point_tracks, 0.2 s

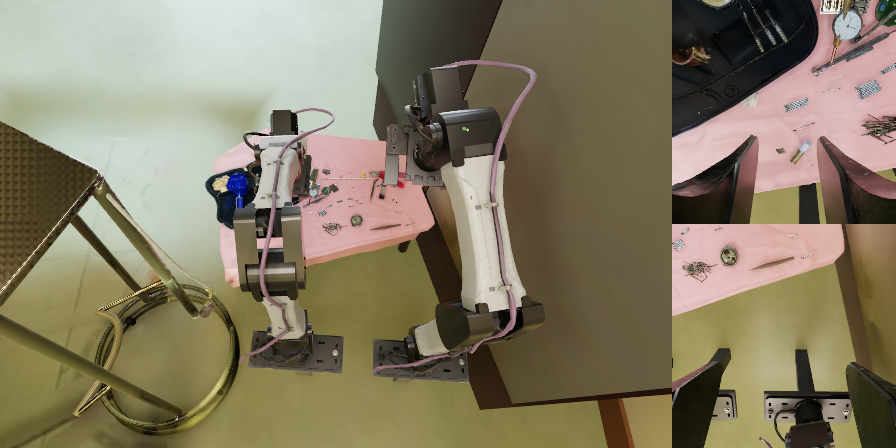R 154 -80 720, 2 -2 100, 100 6 -2, 87. L -111 -71 953, -3 12 99, 100 8 2, 41. Camera 906, 0 -46 -89
0: (433.1, 174.2, 0.601)
1: (389.7, 179.6, 0.722)
2: (446.9, 182.9, 0.719)
10: (286.1, 184.7, 0.833)
11: (303.4, 196.4, 0.953)
12: (278.7, 194.4, 0.952)

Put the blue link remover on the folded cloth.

0: (433.1, 174.2, 0.600)
1: (389.7, 179.6, 0.721)
2: (447.0, 182.9, 0.719)
10: (267.5, 179.6, 0.830)
11: (286.1, 191.8, 0.950)
12: (262.7, 190.9, 0.948)
